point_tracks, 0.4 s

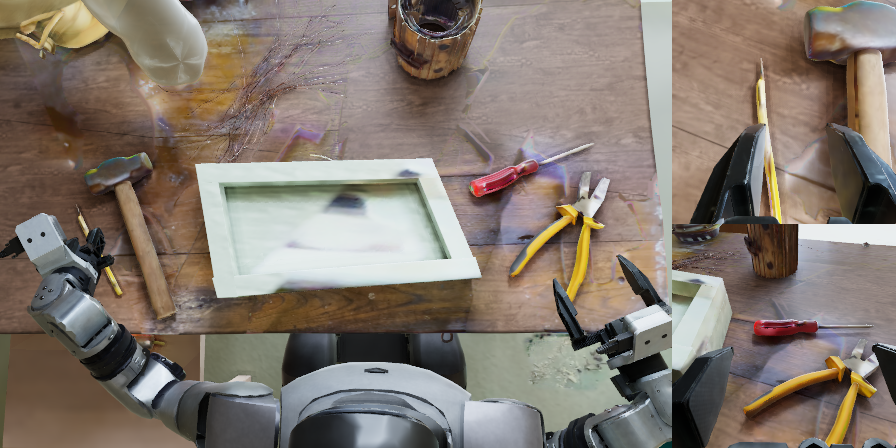R 321 64 693, -32 -85 41, 94 -35 0, 81. L -373 20 821, -17 -51 84, 92 -38 -4, 32. Camera 858, -6 -12 -99
0: (642.7, 366.8, 0.643)
1: (552.8, 289.1, 0.693)
2: (628.5, 261.1, 0.692)
10: (66.4, 286.3, 0.720)
11: (102.0, 231.0, 0.820)
12: (70.3, 244.3, 0.822)

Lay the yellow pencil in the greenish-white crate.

10: (59.9, 280.0, 0.719)
11: (94.0, 228.3, 0.822)
12: (62.8, 243.4, 0.823)
